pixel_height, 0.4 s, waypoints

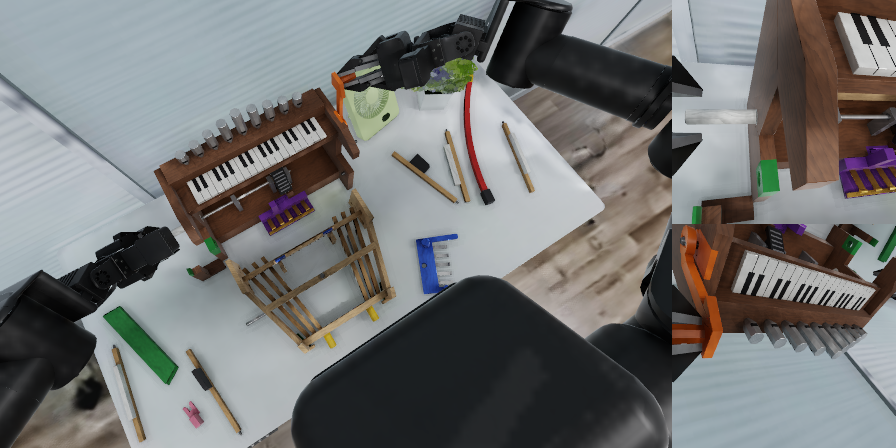R 22 559 465, -87 49 5, -36 -71 61, 14. L -354 703 190, 10 81 57, 46 47 -75, 28. Camera 848, 0 95 31, 100 0 0

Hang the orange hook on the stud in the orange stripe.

R347080290506500503486 L159241144499501500501
